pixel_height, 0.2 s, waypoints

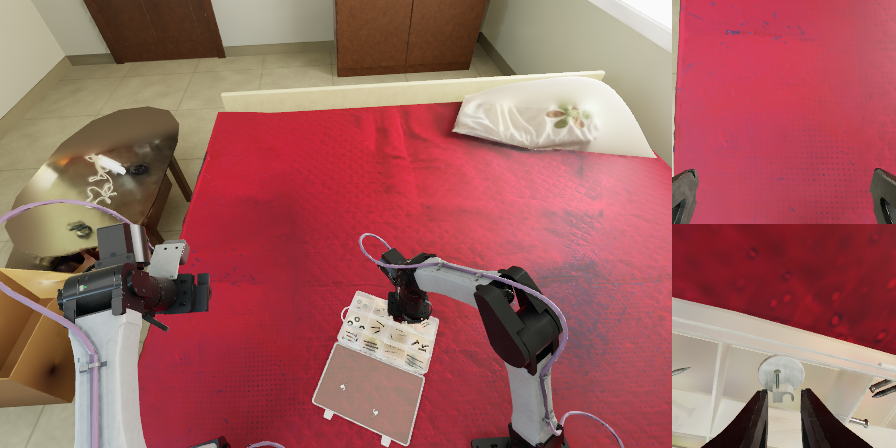R 158 883 398, 1 100 -2, 99 -1 -12, 16. L -316 590 323, -1 89 46, 100 -1 5, 90. Camera 907, -2 76 64, 100 3 0

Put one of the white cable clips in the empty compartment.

R406315055500500500501
